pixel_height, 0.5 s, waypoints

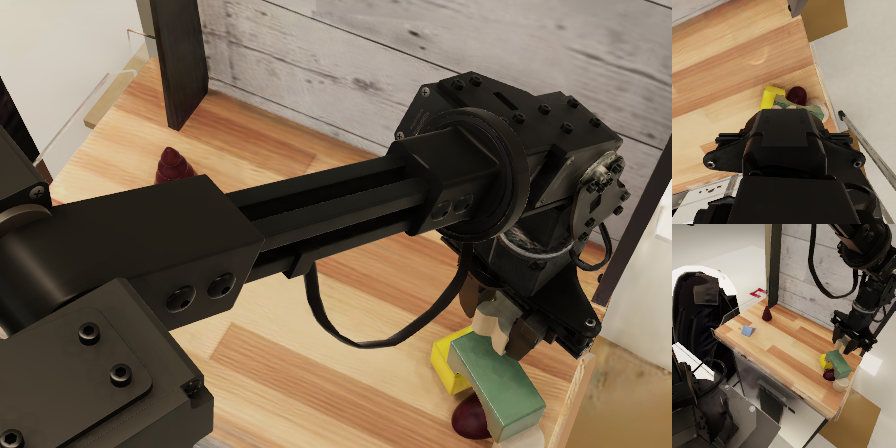R 95 503 248, -1 100 -1, 68 0 -74, 24. Camera 601, 0 85 52, 100 0 0

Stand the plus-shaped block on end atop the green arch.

R507349089500495499476
